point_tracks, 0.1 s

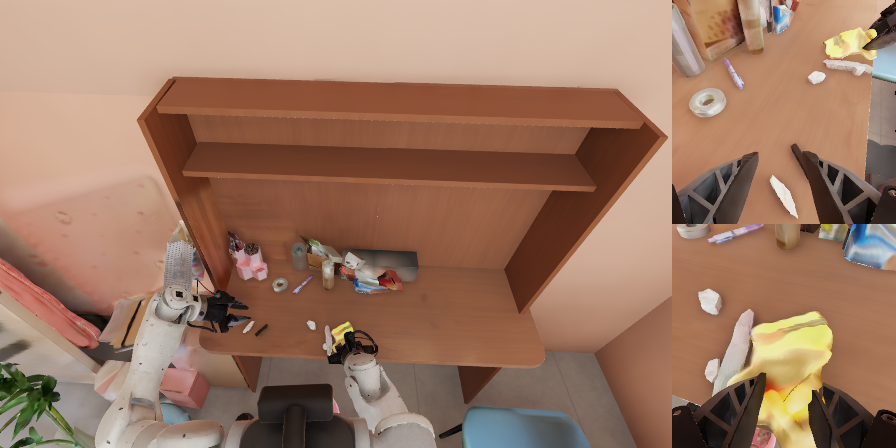R 32 410 1172, -19 -1 98, 97 -18 18, 26. L -306 303 1180, 70 28 66, 33 69 -64, 36. Camera 1170, 1 -68 -73
0: (354.0, 360.0, 1.054)
1: (338.9, 347.7, 1.167)
2: (352.1, 344.4, 1.176)
10: (212.1, 309.7, 1.101)
11: (246.7, 320.9, 1.162)
12: (243.9, 306.8, 1.198)

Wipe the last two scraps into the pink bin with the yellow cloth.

0: (349.4, 357.8, 1.058)
1: (336.0, 346.1, 1.171)
2: (341.5, 344.1, 1.176)
10: (212.2, 309.8, 1.101)
11: (246.7, 320.9, 1.162)
12: (244.0, 306.9, 1.197)
